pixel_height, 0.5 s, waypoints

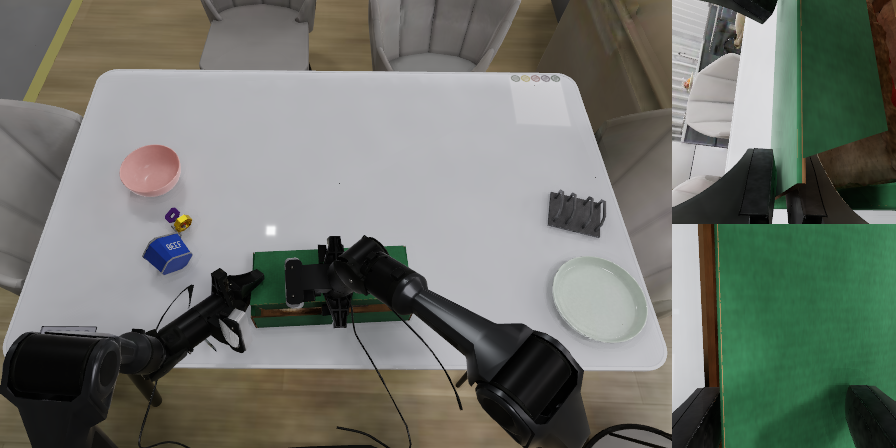R -12 802 317, -25 95 20, -7 -23 97, 59. L -142 807 333, 67 26 69, 1 93 -36, 4. Camera 896, 1 87 49, 100 -1 0

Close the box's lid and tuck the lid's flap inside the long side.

R326287094500501502499 L256283082496499500497
